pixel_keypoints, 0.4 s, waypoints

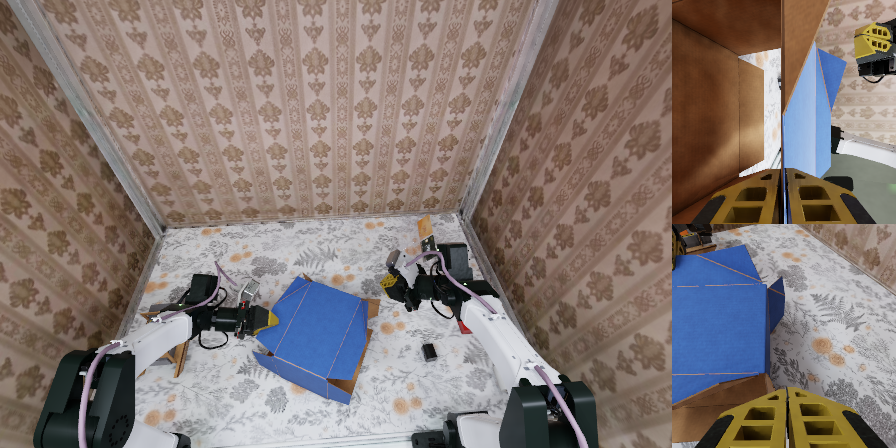R 124 151 786, -78 6 63, 43 -68 60, 0. L -157 243 786, 95 14 27, 30 -54 -78, 3. Camera 896, -1 -67 -74

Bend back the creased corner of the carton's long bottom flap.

R594597504546597499549588500 L387641499438644504438647497
